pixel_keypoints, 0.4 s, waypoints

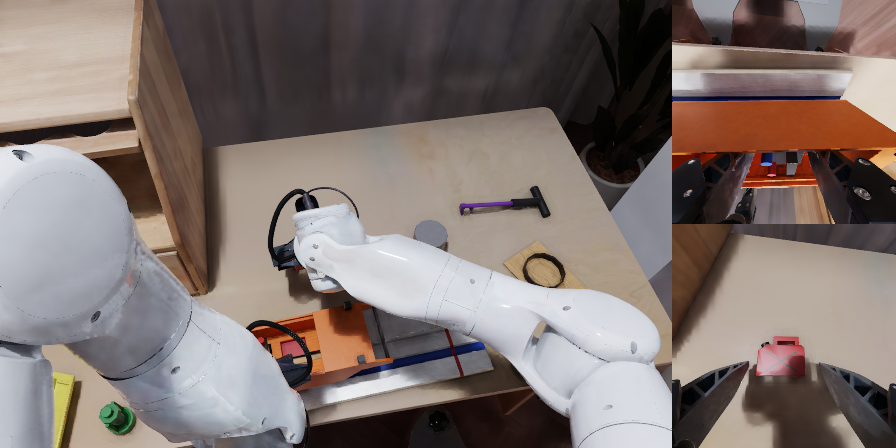R -41 48 882, -17 6 98, 95 -27 18, 85. L -121 212 750, -14 6 99, -97 17 -15, 56. Camera 817, 0 -55 -84

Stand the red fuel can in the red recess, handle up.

R482540533444556528502531529 L417748456392723462447705464
